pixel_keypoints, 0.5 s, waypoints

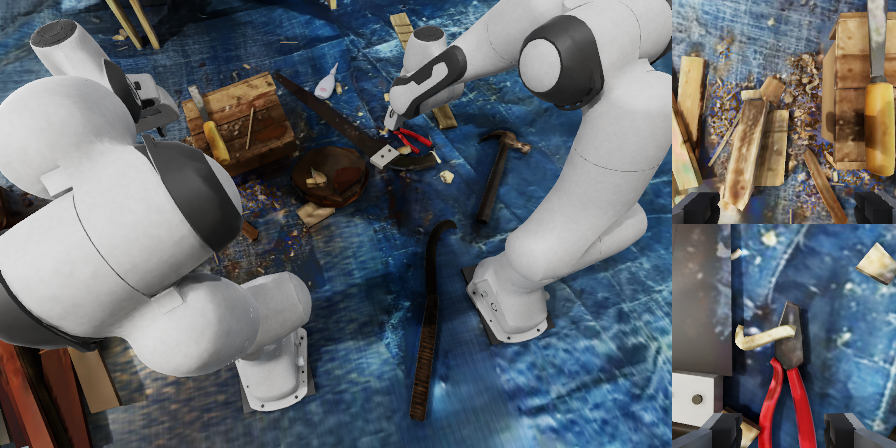R 211 -318 1093, 0 41 91, 65 -69 31, 45. L -431 -190 817, -2 35 94, 91 -38 16, 75. Camera 970, 0 -40 -92

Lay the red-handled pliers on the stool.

R576295504562351503576327506 L278320500330361501285384500
